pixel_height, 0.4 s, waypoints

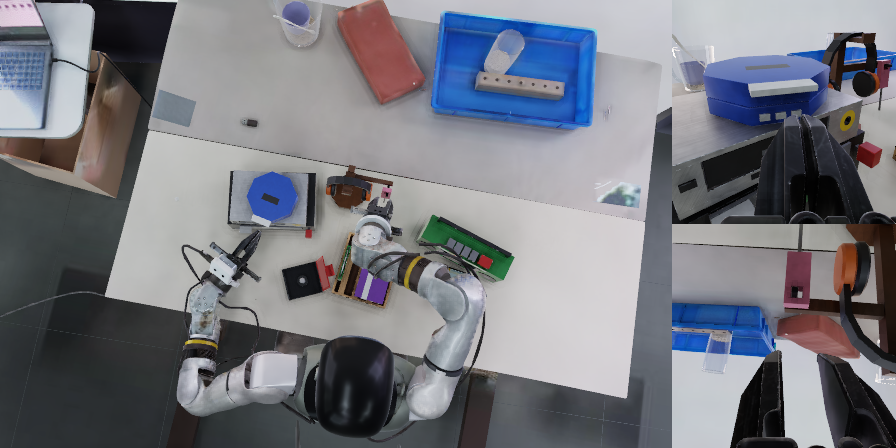R 98 1160 240, 23 70 68, -97 10 23, 18. L -162 1204 175, 61 -9 79, 79 0 -61, 0. Camera 1333, 0 99 16, 100 0 0

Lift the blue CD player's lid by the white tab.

R384201173500500500501 L260231130500500500500
